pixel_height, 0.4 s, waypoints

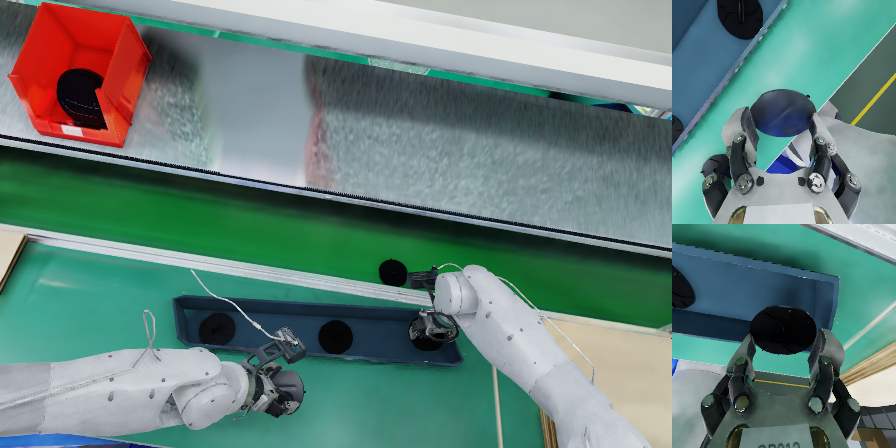R 323 922 292, 0 100 0, 99 0 15, 76. L -2 884 152, 54 83 13, 59 -27 -76, 73. Camera 1016, 10 84 53, 99 -11 0

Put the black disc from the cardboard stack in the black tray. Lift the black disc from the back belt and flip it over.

R416338040500503500486 L287387147506506482489
